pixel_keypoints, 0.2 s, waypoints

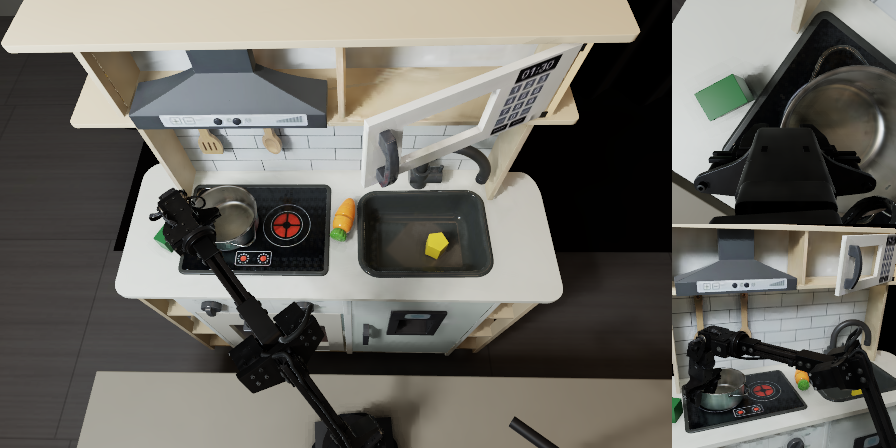R -248 15 788, -8 26 96, 82 -53 21, 27. Camera 736, -4 -46 -89

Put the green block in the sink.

R338472431336519436372484447
